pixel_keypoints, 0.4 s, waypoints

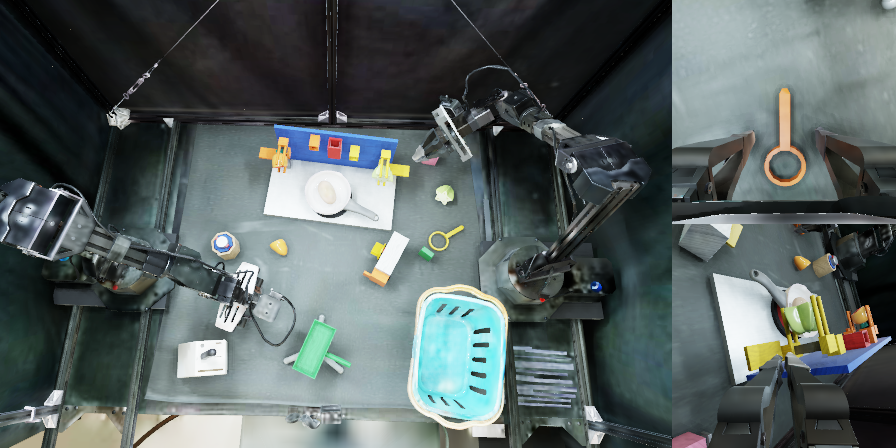R 193 -159 999, -80 45 38, -59 -51 -62, 0. L -199 192 1016, 23 37 90, -35 90 -28, 57. Camera 1043, 1 -30 -95

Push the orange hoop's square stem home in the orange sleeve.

R627360500588414513577396490 L394601489415625498418612483
